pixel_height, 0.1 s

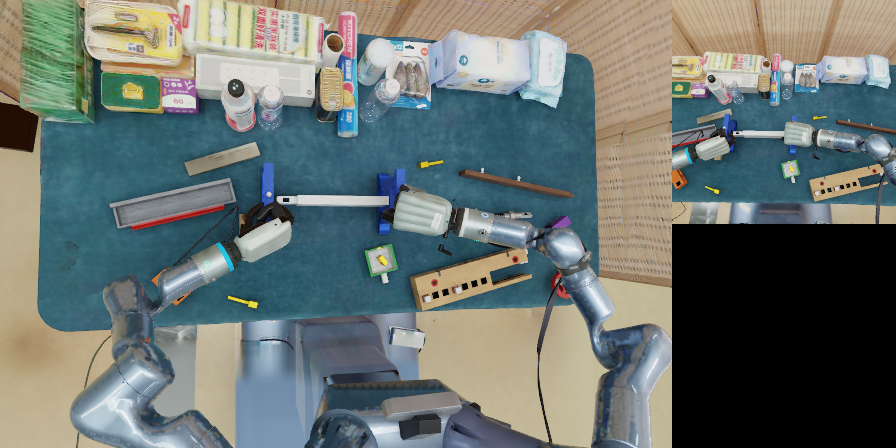R 309 825 66, -3 100 0, -100 -3 0, 20, tips -16 98 112, -35 115 139, -40 78 98, -55 78 85, -68 79 71. L 22 827 73, 2 68 74, 100 -2 -1, 20, tips -7 99 113, 12 116 145, 17 79 86, 33 80 75, 51 81 70. Camera 948, 20 98 4, 98 -20 0

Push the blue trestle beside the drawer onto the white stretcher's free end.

R400210123500500500480t500500500i500499500 L270206119500501499480t500500500i500499500
